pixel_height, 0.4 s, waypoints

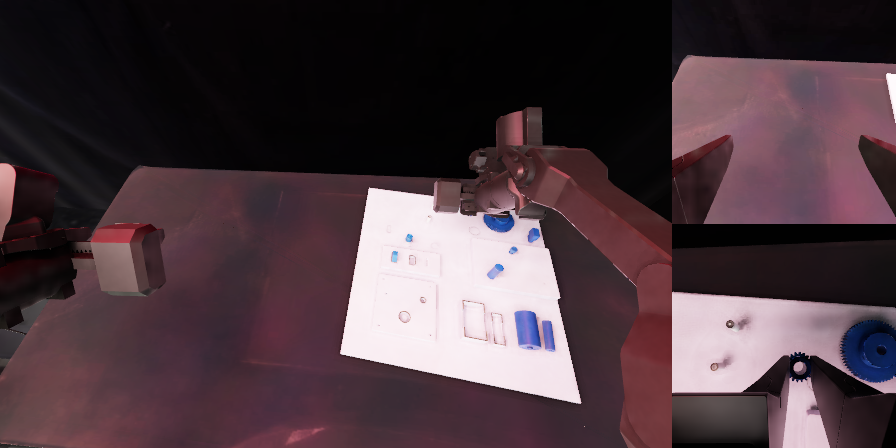R 265 473 357, 5 88 47, 99 1 -12, 11. L -257 271 172, 4 66 75, 100 -1 -4, 86. Camera 545, -2 83 56, 100 3 0

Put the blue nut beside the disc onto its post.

R442194063500485500493 L118236273500500500500
